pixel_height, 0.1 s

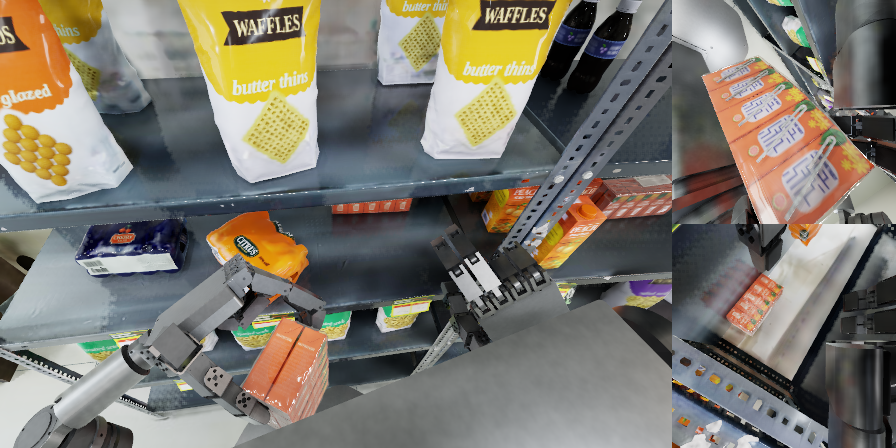R 236 518 329, -23 33 91, -12 92 -37, 96, tips -104 -26 157, -160 -127 151, -139 -150 153, -51 -80 43, -35 -101 41. L -74 457 147, 66 62 -43, 36 24 90, 70, tips -104 8 160, -144 126 138, -110 134 145, -47 83 41, -29 104 41. Base. Head -20 50. Camera 706, 1 76 65, 100 -1 0

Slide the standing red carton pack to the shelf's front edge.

R457271188500500500498t500501500i500500500m500500500l500500499 L279357249500500500475t499501500i499501500m499501500r500500500l500500500 B502510507
